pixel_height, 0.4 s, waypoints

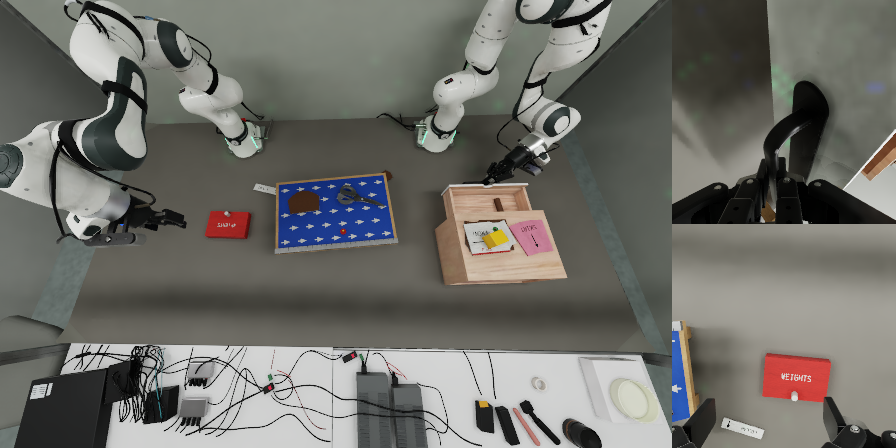R -534 636 224, 3 100 4, -100 3 -6, 89. L 623 904 506, -67 58 -46, 3 -60 -80, 11. Camera 1054, -4 94 33, 100 4 0

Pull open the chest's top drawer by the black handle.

L482173144501500497489
